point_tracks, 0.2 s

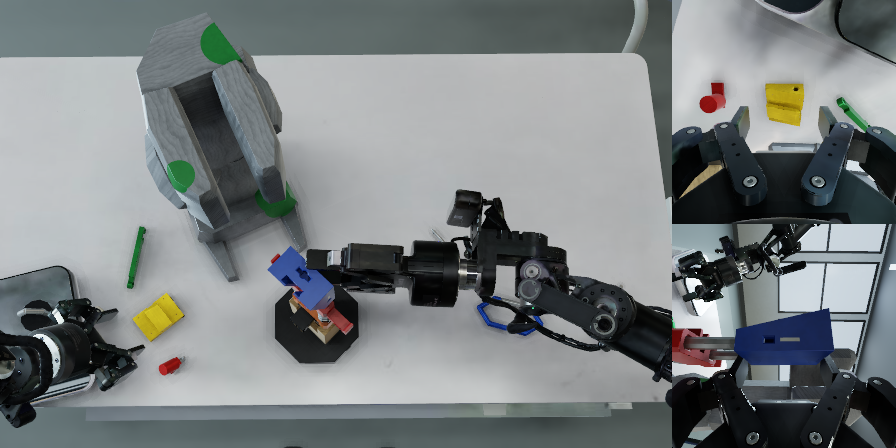R -29 50 857, -100 -5 3, -1 -27 -96, 76. L -317 163 1122, 39 -6 92, -63 -75 21, 66. Camera 1183, 0 -28 -96
0: (415.6, 272.8, 0.854)
1: (312.6, 275.6, 0.903)
2: (308.8, 257.8, 0.811)
10: (67.8, 350.0, 1.011)
11: (108.8, 310.5, 1.131)
12: (141.5, 355.0, 1.112)

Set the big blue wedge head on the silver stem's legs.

0: (414.7, 274.5, 0.863)
1: (312.1, 274.1, 0.893)
2: (309.8, 263.8, 0.839)
10: (67.9, 350.1, 1.011)
11: (108.8, 310.6, 1.131)
12: (141.7, 355.2, 1.112)
